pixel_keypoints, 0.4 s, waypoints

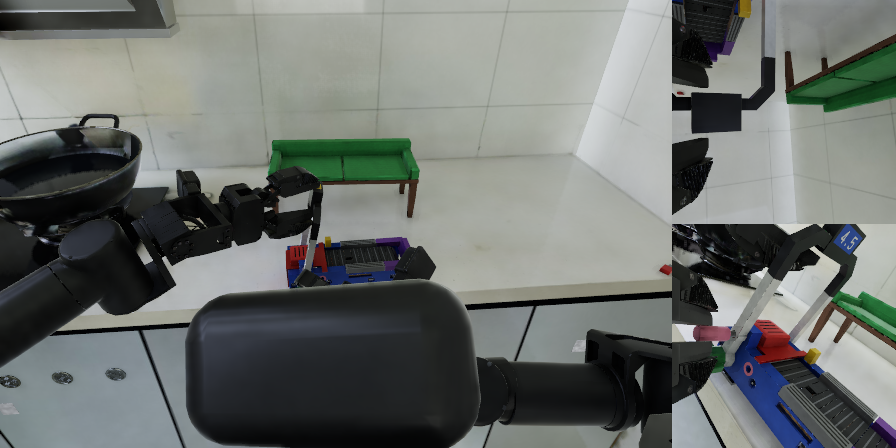R -46 109 731, -54 -17 83, 56 66 50, 14. L -40 -44 730, 79 -21 58, 16 -83 -53, 46. Camera 562, 0 -83 -55

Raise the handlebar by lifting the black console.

R512627500470588505478598495 L415483500480433496475489503
